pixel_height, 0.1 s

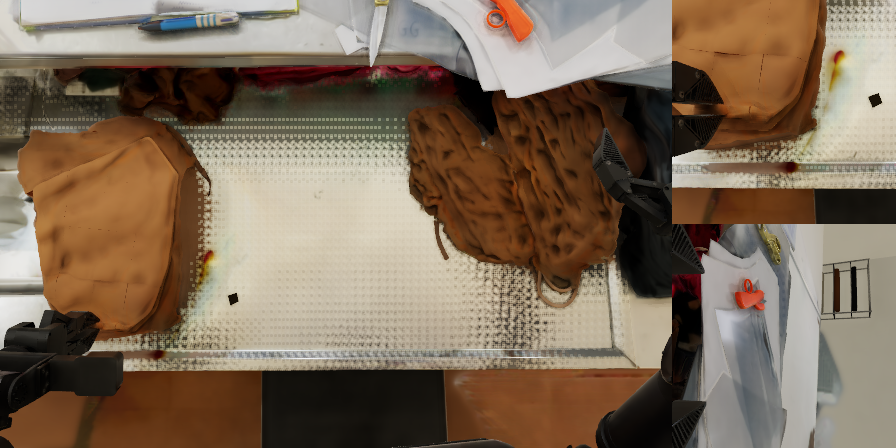R 384 653 265, -26 24 94, 97 1 26, 103. L -379 834 -4, 2 96 27, -4 27 -96, 9. Camera 962, 0 98 18, 100 0 0

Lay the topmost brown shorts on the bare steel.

R637115307499501499500 L073317176507500500491
